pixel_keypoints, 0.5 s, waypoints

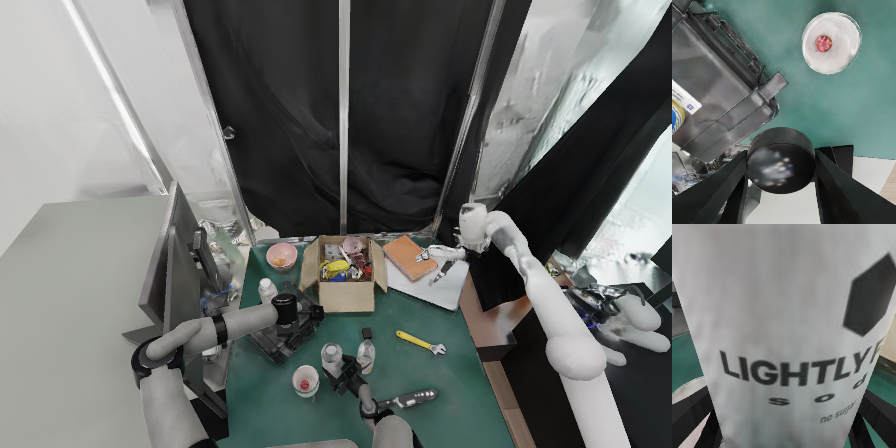R -14 470 1087, -72 -41 56, 69 -54 49, 66. L -148 335 1010, -5 69 72, 16 72 -68, 41. Camera 1280, -2 -69 -72

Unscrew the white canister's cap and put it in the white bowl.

R556775498520750499533724495 L470685529468720529469696521
